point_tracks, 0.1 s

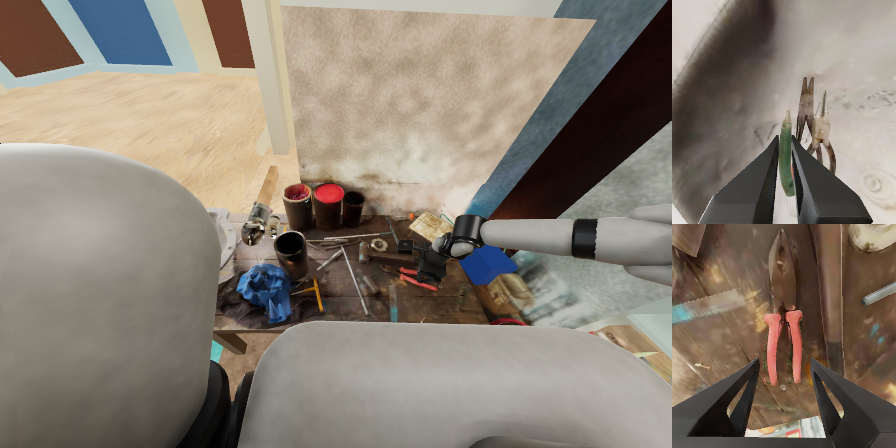R 276 156 648, -12 65 75, 36 -67 65, 61. L -480 90 619, -5 53 84, 100 -3 8, 14. Base. Camera 614, 3 -69 -73
0: (440.3, 252.0, 0.558)
1: (420.3, 283.3, 0.622)
2: (422.3, 262.3, 0.674)
10: (152.7, 234.3, 0.517)
11: (186.5, 253.1, 0.620)
12: (174.8, 253.5, 0.617)
base: (0.000, 0.000, 0.000)

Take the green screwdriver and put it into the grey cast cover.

0: (440.3, 252.1, 0.558)
1: (420.3, 283.5, 0.621)
2: (422.3, 262.3, 0.675)
10: (153.4, 235.1, 0.519)
11: (185.9, 253.8, 0.622)
12: (176.5, 254.2, 0.619)
